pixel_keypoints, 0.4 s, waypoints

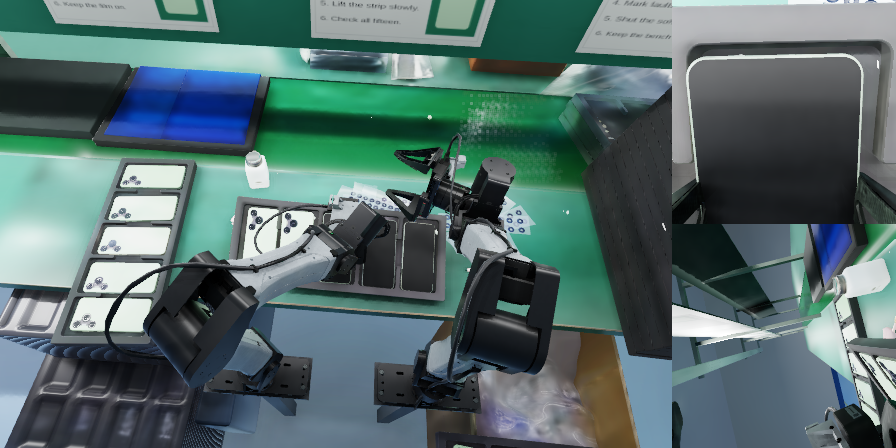R 122 -99 772, -86 -41 29, -8 68 73, 98. L 4 38 863, -3 -10 99, 100 8 4, 70. Camera 832, 1 -51 -86

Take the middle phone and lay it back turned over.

R617462500567389497555461503 L505538503521529503485524503
